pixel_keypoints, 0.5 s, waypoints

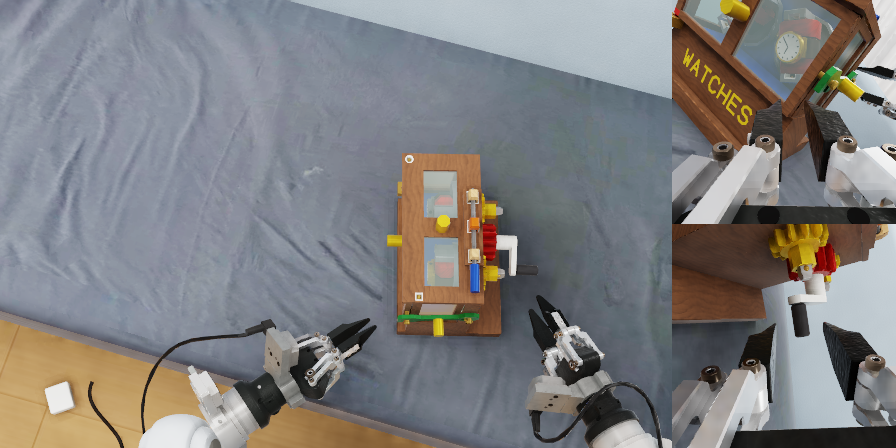R 266 112 1312, -38 -75 54, 17 -63 -76, 31. L 40 137 1330, 83 -53 19, 49 52 -70, 15. Camera 1417, 0 -32 -95

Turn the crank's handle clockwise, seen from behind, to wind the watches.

R767715513709621510716591504 L456727500537665499521639501
